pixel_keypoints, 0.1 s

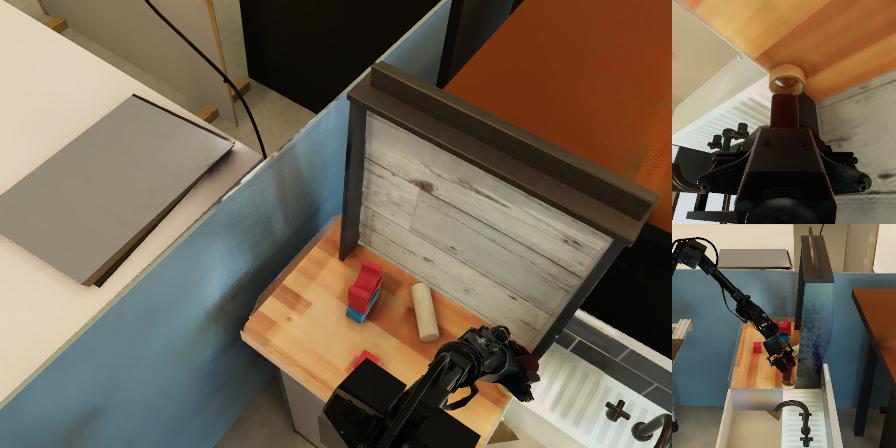R 259 199 788, 62 30 72, -23 -81 54, 27. Camera 843, 0 -56 -83

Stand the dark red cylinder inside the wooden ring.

R650697504689724513683704495
